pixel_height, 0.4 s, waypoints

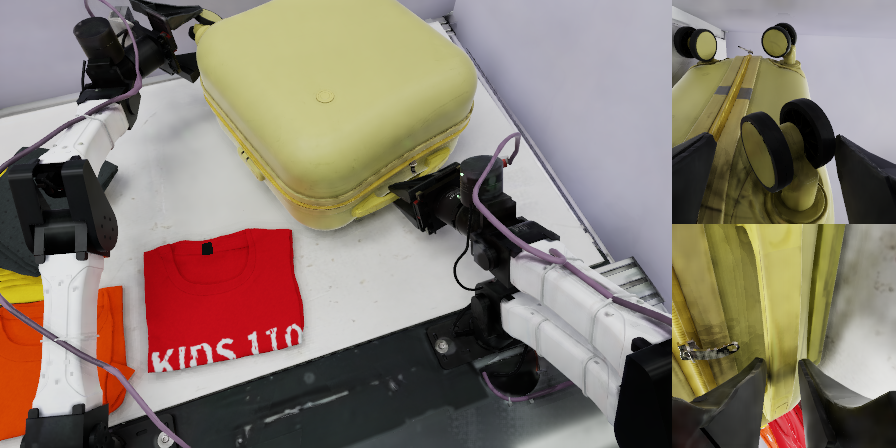R 108 644 426, -40 52 76, 31 85 -42, 22. L -258 541 725, 59 1 80, -1 -100 2, 91. Camera 719, -1 87 49, 100 1 0

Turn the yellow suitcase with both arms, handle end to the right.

R401193077502502499478 L201031181501500500500
